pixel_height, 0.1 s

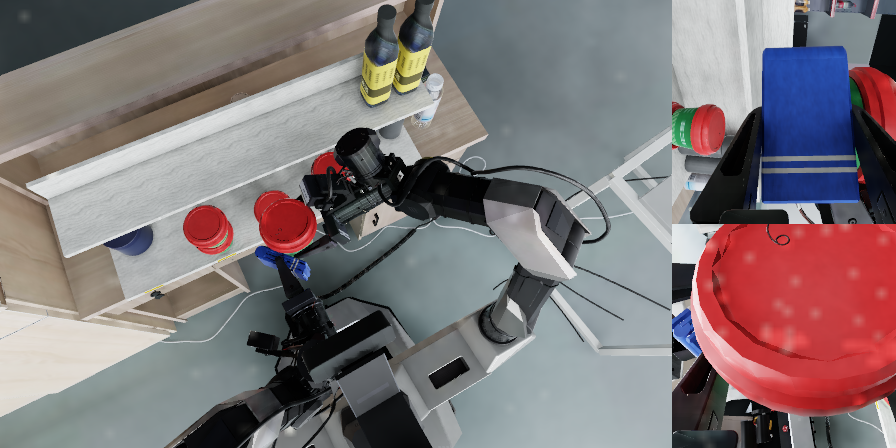R -68 709 198, -84 38 -38, -34 17 93, 75. L -86 722 137, -47 9 88, -9 -99 6, 49. Camera 1117, 0 96 29, 100 0 0

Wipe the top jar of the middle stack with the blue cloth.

R297230407501500500483 L281274397501502499483
